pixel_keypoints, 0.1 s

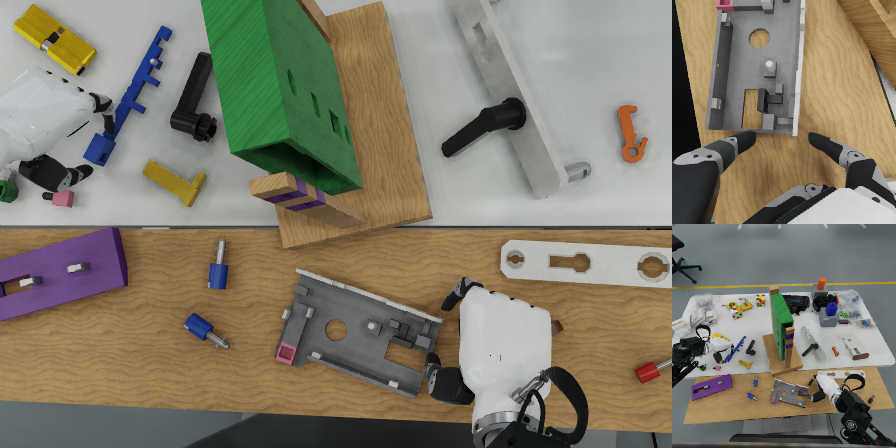R 100 102 810, -33 4 94, 28 -95 14, 42, tips -3 104 205, -4 166 212, -13 120 143, -34 125 144, -52 130 146. L -260 -83 920, 31 23 92, 49 -87 5, 41, tips 10 104 207, 12 165 213, 20 119 144, 41 125 145, 59 131 146. Camera 859, -21 -8 -97

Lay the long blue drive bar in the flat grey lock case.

R667675500595702500610615500 L195331503278356502252421502
